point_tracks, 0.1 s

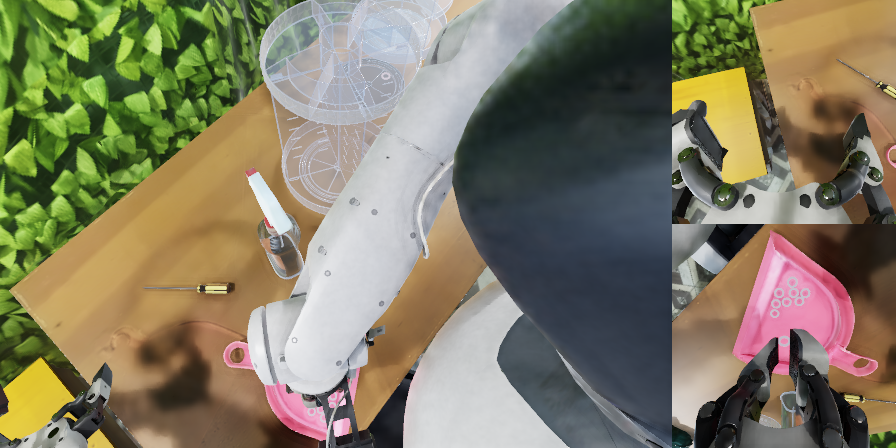R -20 235 598, 3 53 85, -97 21 -10, 10. L -360 224 531, -46 -33 83, 82 -52 24, 121. Camera 719, 0 -43 -90
0: (316.3, 365.5, 0.497)
1: (332.1, 382.9, 0.600)
2: (312.1, 388.0, 0.597)
10: (45.4, 475.7, 0.432)
11: (109.0, 364.8, 0.548)
12: (2.2, 432.9, 0.515)

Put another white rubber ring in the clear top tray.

0: (321.3, 332.1, 0.462)
1: (332.5, 359.3, 0.564)
2: (314.7, 361.7, 0.562)
